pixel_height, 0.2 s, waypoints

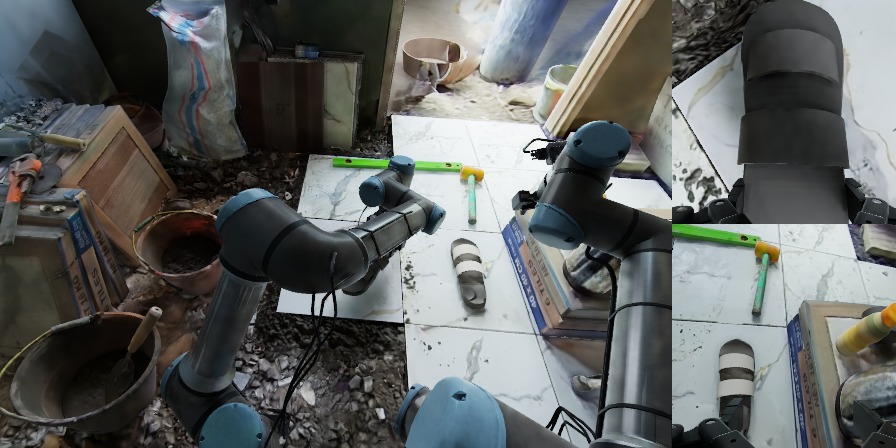R 506 553 525, 33 87 37, 94 -30 -15, 88. L 173 877 638, -9 97 -25, -75 10 65, 77. Camera 968, 2 76 65, 100 -3 0

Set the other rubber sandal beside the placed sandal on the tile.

R544210415 L396249118508553488481
